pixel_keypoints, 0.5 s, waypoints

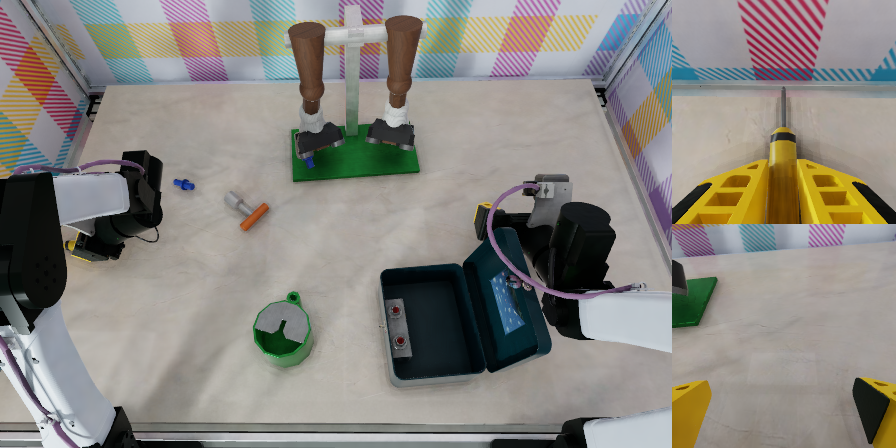R 304 -26 734, -6 -57 82, 100 -1 7, 94. L -455 33 776, -83 29 48, -2 -87 49, 18. Camera 701, -2 -49 -87

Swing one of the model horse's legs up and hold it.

R711543500645477500711476500 L290503508254514510246550504
